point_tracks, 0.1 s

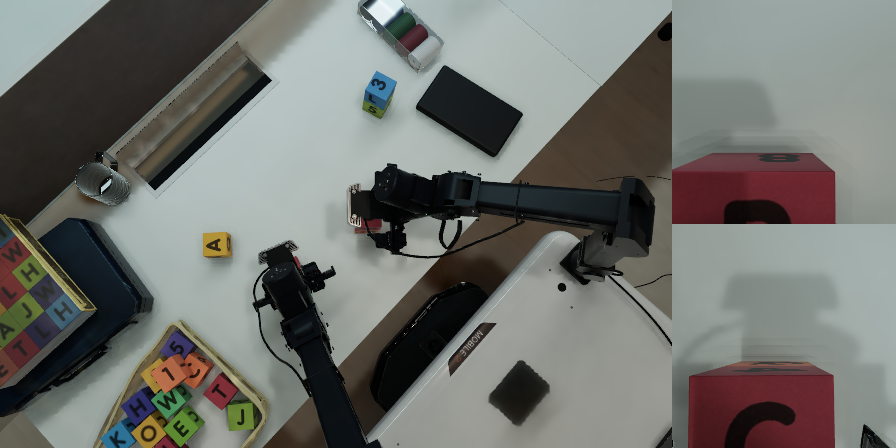R 73 -18 979, -49 14 86, -1 -99 15, 75. L -94 104 1022, -19 -31 93, 92 -39 6, 44. Camera 1059, 0 -16 -99
0: (409.2, 204.6, 0.876)
1: (372.9, 238.5, 0.972)
2: (372.0, 191.6, 0.987)
10: (297.4, 299.6, 0.910)
11: (304.9, 267.8, 1.023)
12: (276.8, 279.8, 1.020)

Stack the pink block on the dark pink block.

0: (429.0, 199.1, 0.844)
1: (388.3, 233.9, 0.940)
2: (389.1, 185.3, 0.956)
10: (298.0, 299.1, 0.886)
11: (296.0, 271.0, 0.999)
12: (287.0, 274.9, 0.998)
